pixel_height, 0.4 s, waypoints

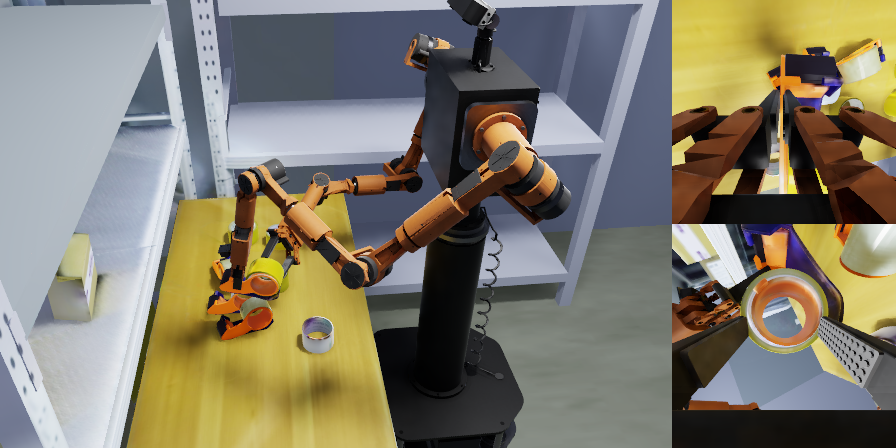R -165 971 1218, -38 27 -89, 41 90 11, 72. L -247 981 1170, -17 98 14, 6 -13 99, 4. Camera 1173, 0 56 83, 100 0 0

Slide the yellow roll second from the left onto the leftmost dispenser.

R272270201500500500501 L238281194501500500496
